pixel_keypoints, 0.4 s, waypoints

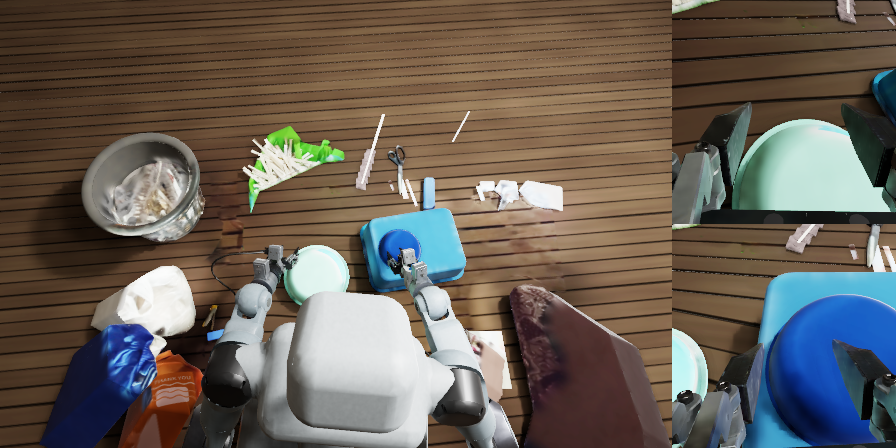R 213 100 1338, -24 -45 86, 96 -25 13, 48. L -165 86 1316, 25 -46 85, 97 9 -24, 60. Camera 1502, 1 -37 -93

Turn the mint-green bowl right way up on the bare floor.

R562556522542540522546536519 L438575498462550497445552503
